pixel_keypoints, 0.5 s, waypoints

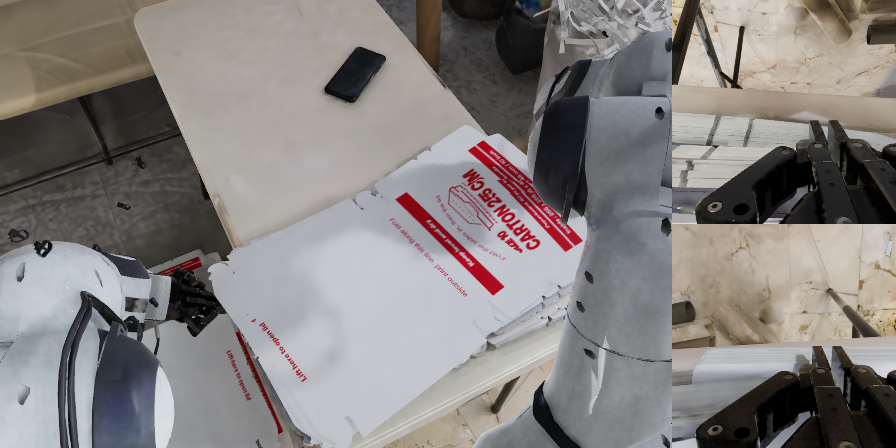R 463 -54 1184, -2 55 83, 39 77 -50, 10. L -202 142 1087, 61 19 77, -46 -70 54, 10. Camera 1019, 0 -55 -84

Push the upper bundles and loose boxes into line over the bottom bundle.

R764398500737451499744465501 L340596504393598501398614504
